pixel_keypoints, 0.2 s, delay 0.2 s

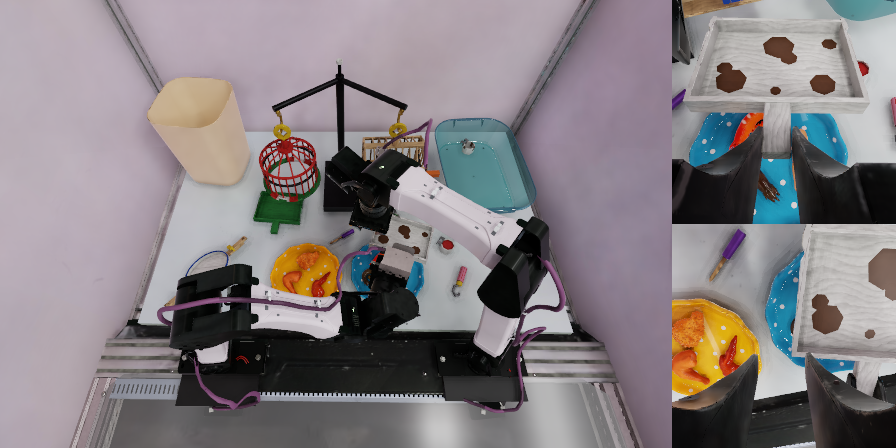R 78 6 769, 10 14 98, 95 27 -14, 33. L 135 89 761, 36 -68 64, 93 29 -21, 20. Camera 849, -3 -51 -86

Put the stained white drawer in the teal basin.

R534492496526498498548507494 L544621500562559503554555497
